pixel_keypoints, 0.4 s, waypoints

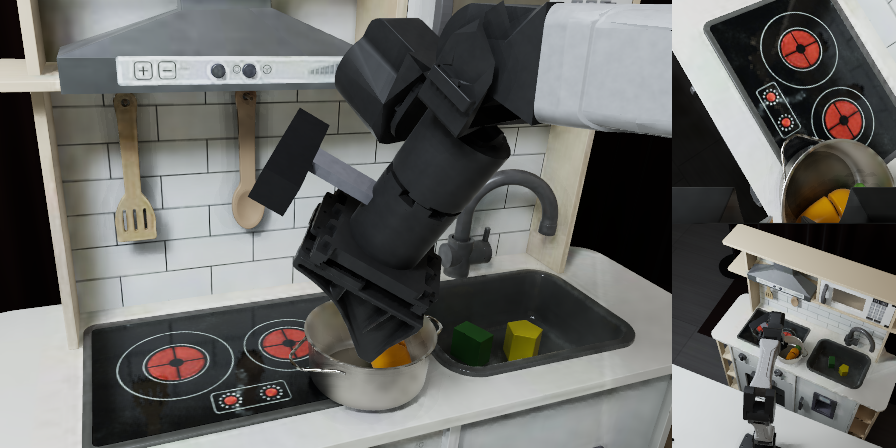R 30 92 482, -47 67 57, 19 -55 81, 22. Camera 417, 5 -92 -39

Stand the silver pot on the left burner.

R610584554528750542531700533
